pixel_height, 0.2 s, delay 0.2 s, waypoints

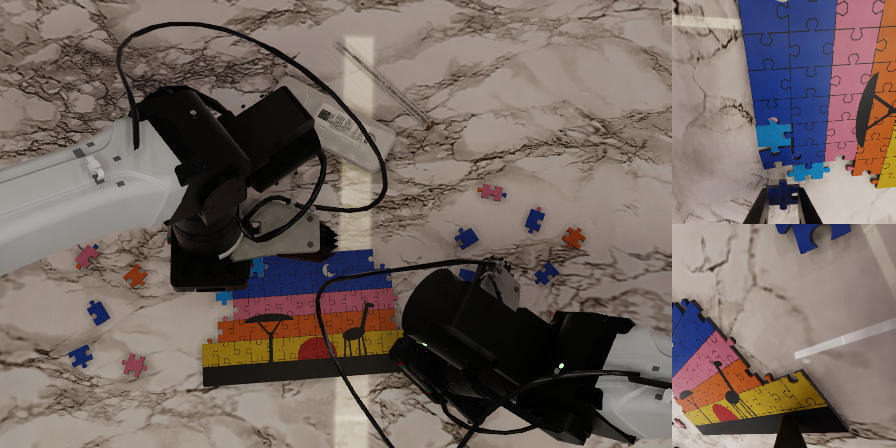R 82 843 153, -44 88 20, 69 47 -55, 0. L -97 832 239, -2 100 -6, 4 -6 -100, 18. Camera 859, 2 95 32, 100 -2 0

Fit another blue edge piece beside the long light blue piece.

R417354010500503496500 L220263025502498497498
